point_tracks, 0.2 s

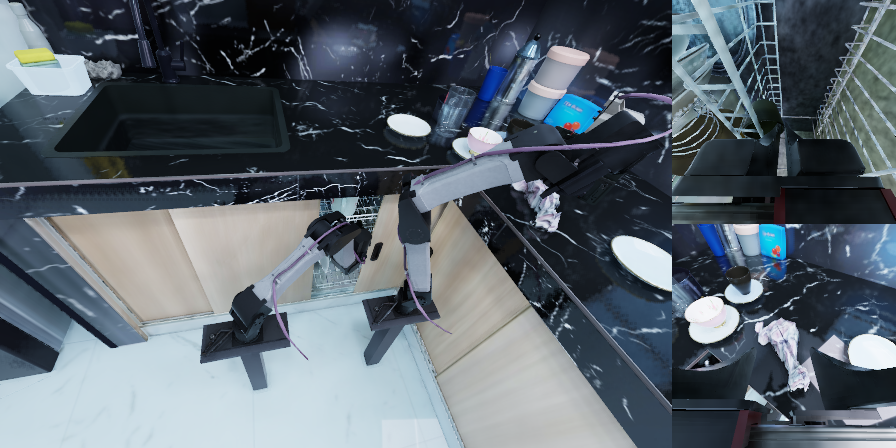R 492 -107 597, 64 -32 70, 72 55 -41, 86. L 78 -14 1138, -21 -70 68, 11 -71 -69, 6. Camera 416, 11 -68 -72
0: (559.1, 187.0, 0.513)
1: (538.2, 162.9, 0.619)
2: (590.7, 186.6, 0.575)
10: (363.2, 242.4, 1.056)
11: (355.6, 218.4, 1.129)
12: (354.5, 223.0, 1.147)

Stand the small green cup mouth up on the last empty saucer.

0: (559.0, 187.0, 0.513)
1: (538.0, 162.9, 0.619)
2: (590.7, 186.6, 0.575)
10: (364.4, 240.5, 1.045)
11: (356.3, 216.6, 1.118)
12: (355.6, 220.1, 1.132)
